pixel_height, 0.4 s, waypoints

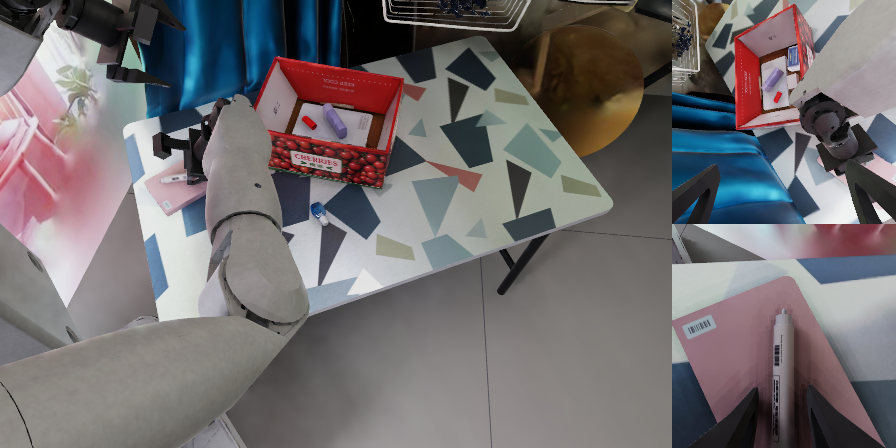R -306 838 630, -58 81 2, -19 -16 97, 35. L -257 522 624, 64 73 24, -26 50 -83, 89. Camera 869, 0 86 52, 100 0 0

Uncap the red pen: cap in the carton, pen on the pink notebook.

R184159081499501501503 L170053349500500500501
